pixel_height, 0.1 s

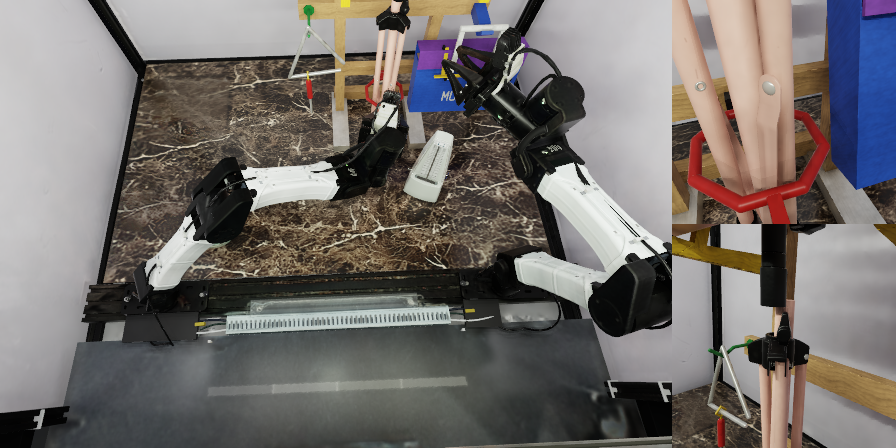R 209 491 521, -70 -19 69, 71 -4 71, 37. L 115 695 559, 24 18 95, 97 3 -25, 51. Camera 878, -1 92 38, 100 1 0

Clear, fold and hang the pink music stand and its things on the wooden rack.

R460062385498500497501 L388116183500500500459
